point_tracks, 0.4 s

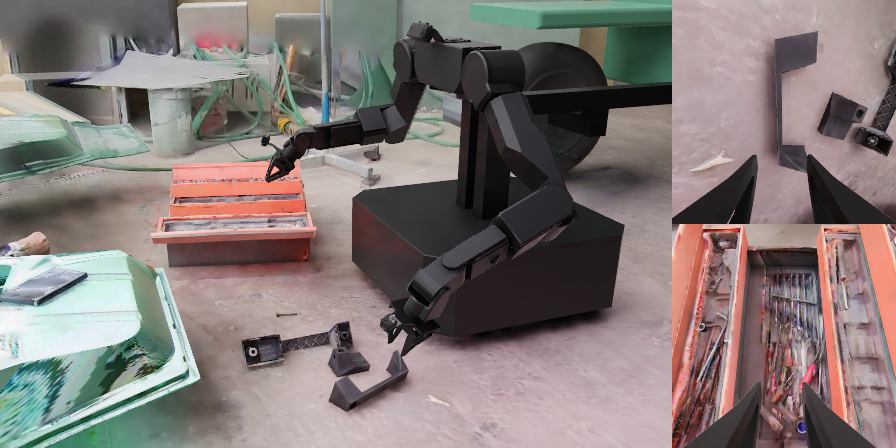R -220 -152 2344, -67 72 18, -11 -34 93, 31. L 136 264 1558, -37 81 46, -63 -58 52, 38. Camera 925, 0 -94 -34
0: (293.0, 150.5, 2.322)
1: (269.1, 179.8, 2.320)
2: (268.7, 175.5, 2.368)
10: (421.8, 303.8, 1.502)
11: (389.4, 336.5, 1.573)
12: (407.5, 354.6, 1.542)

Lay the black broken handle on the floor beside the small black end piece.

0: (293.0, 150.5, 2.322)
1: (269.1, 179.9, 2.320)
2: (268.7, 175.5, 2.368)
10: (423.6, 300.1, 1.497)
11: (390.4, 332.6, 1.568)
12: (408.8, 351.2, 1.537)
